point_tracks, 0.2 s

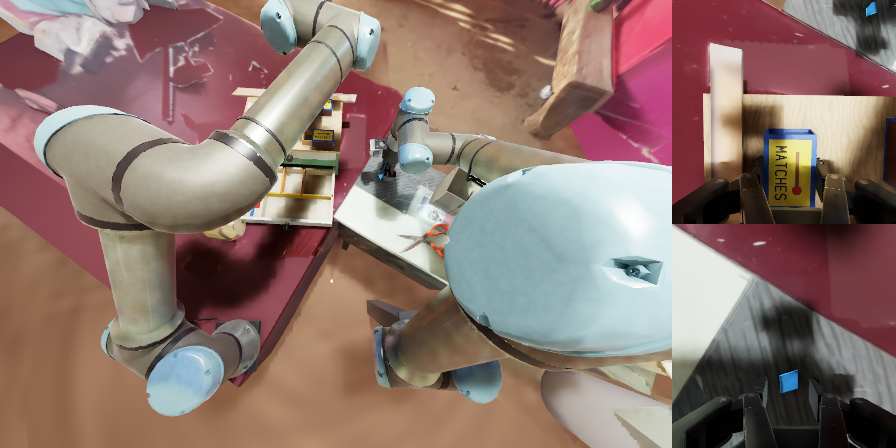R 191 -201 747, -3 29 96, 1 -96 29, 44. L -51 -415 656, -2 30 96, -4 95 -30, 49. Camera 680, 2 -30 -95
0: (393.6, 153.7, 0.633)
1: (384.5, 180.5, 0.738)
2: (383.4, 166.4, 0.757)
10: (318.9, 67.5, 0.541)
11: (320.6, 112.7, 0.646)
12: (322.0, 97.5, 0.666)

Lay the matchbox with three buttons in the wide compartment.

0: (393.6, 153.8, 0.633)
1: (384.5, 180.5, 0.738)
2: (383.4, 166.4, 0.757)
10: (318.8, 66.3, 0.539)
11: (320.6, 111.8, 0.643)
12: (321.9, 96.7, 0.663)
